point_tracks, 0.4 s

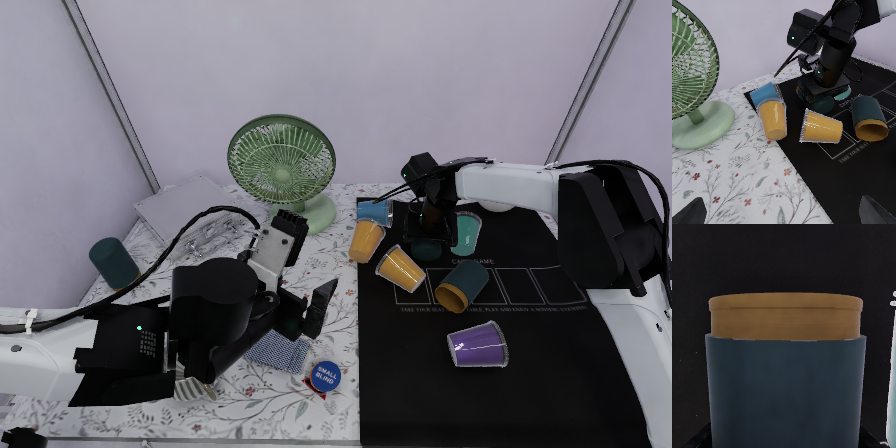R 211 42 792, 7 49 87, 99 9 -13, 67. L -43 69 485, 50 -34 80, 85 39 -37, 89. Camera 598, -2 -74 -67
0: (435.2, 216.2, 0.688)
1: (407.1, 240.2, 0.798)
2: (444.9, 243.8, 0.787)
10: (246.3, 319.1, 0.390)
11: (337.8, 289.3, 0.465)
12: (276.1, 255.9, 0.505)

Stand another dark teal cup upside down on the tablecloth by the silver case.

0: (434.8, 212.4, 0.686)
1: (406.7, 235.4, 0.797)
2: (443.4, 239.4, 0.786)
10: (246.5, 319.3, 0.390)
11: (338.0, 289.4, 0.465)
12: (276.1, 256.0, 0.505)
